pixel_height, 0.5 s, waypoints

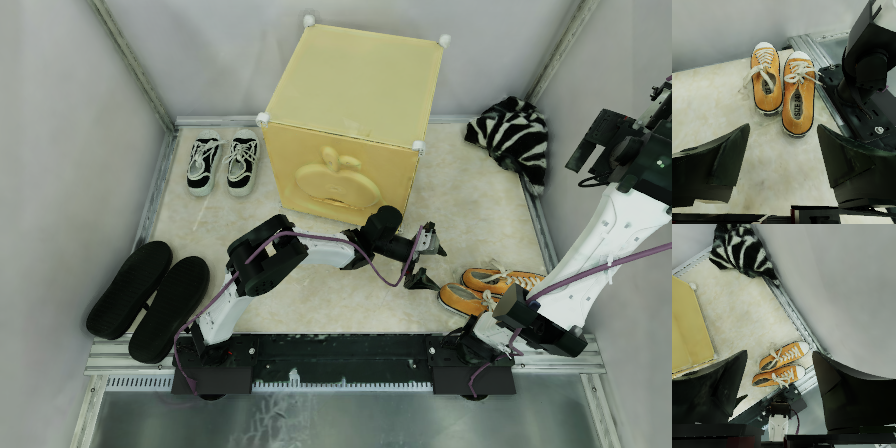R 460 527 396, 43 65 63, 83 0 -56, 85. L 235 837 345, 94 17 -29, -30 2 -95, 84. Camera 945, -2 87 49, 100 2 0

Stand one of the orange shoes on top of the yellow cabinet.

R606172417500500500501 L443279083496510503501
